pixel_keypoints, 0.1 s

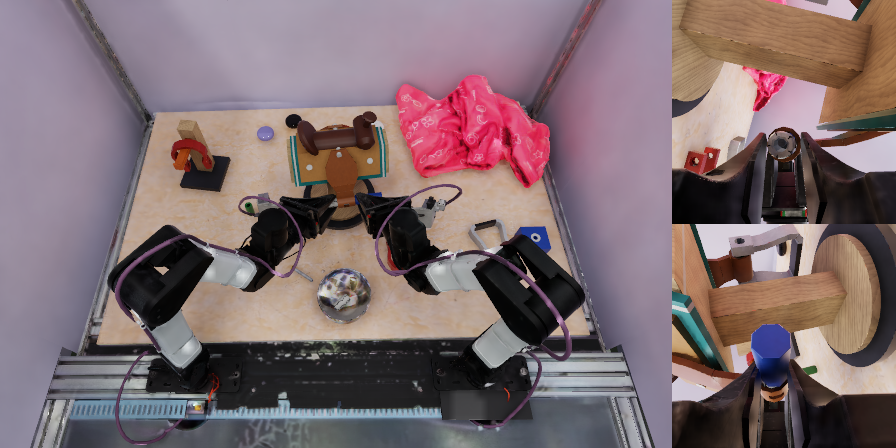R 64 -55 967, -26 -69 68, 10 68 73, 22. L -16 -49 970, 48 -65 58, -7 -69 -72, 25. Camera 951, -3 -49 -87

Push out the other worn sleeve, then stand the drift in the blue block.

R546517504527456509528470498 L465521504492457499495481504
